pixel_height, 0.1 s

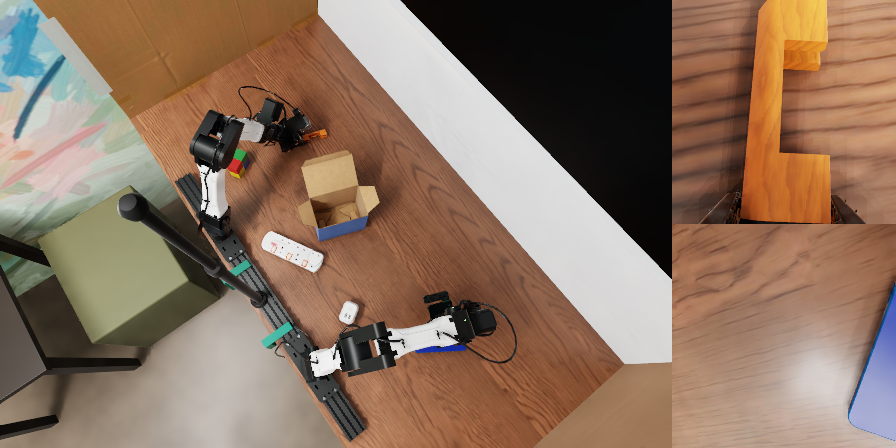R 305 1246 124, 1 96 29, 26 27 -93, 94. L -103 1331 738, 63 74 23, 37 -4 -93, 27. Camera 1349, 1 95 31, 100 -1 0

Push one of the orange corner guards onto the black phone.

R446325097486510499501 L302133053501496497473
